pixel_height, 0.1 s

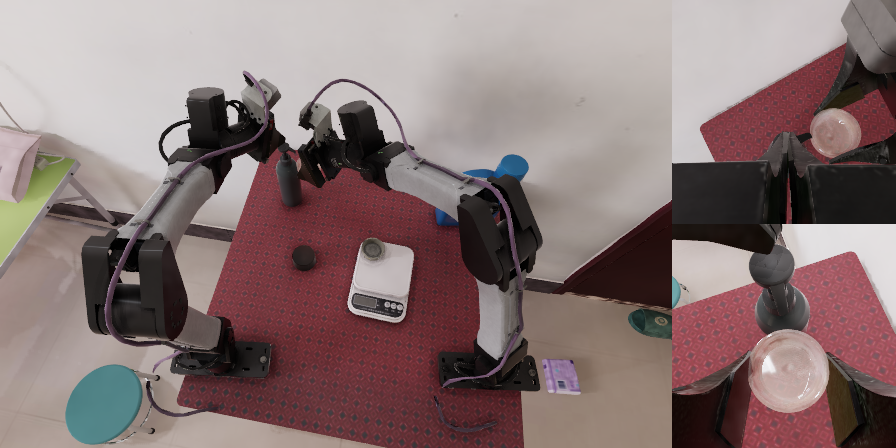R -64 695 550, -80 46 40, 48 6 88, 55. L -118 620 565, 62 36 70, 74 1 -67, 0. Camera 864, 0 87 49, 100 0 0

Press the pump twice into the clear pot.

R304160179507499500485 L280138244500500500500
